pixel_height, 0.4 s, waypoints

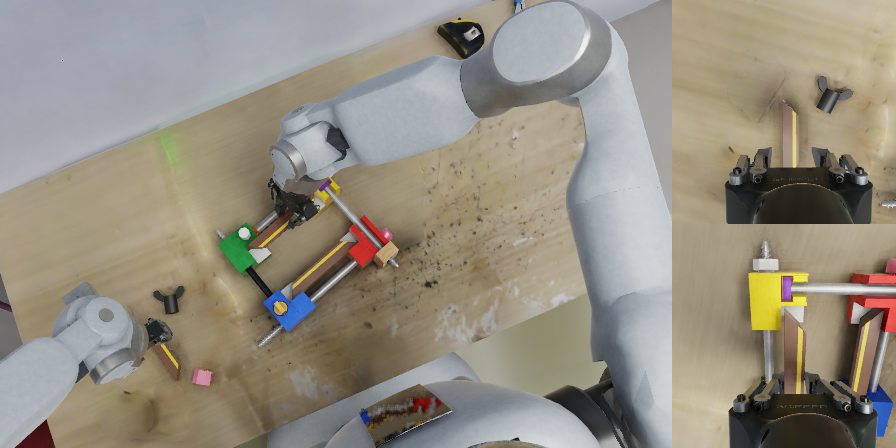R -87 1161 266, -19 97 -17, 67 0 -74, 24. L -308 1164 46, 0 100 0, 79 0 61, 50. Camera 1239, 0 98 22, 100 0 0

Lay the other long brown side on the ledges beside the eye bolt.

R286220067500500500476 L154348075500500500501
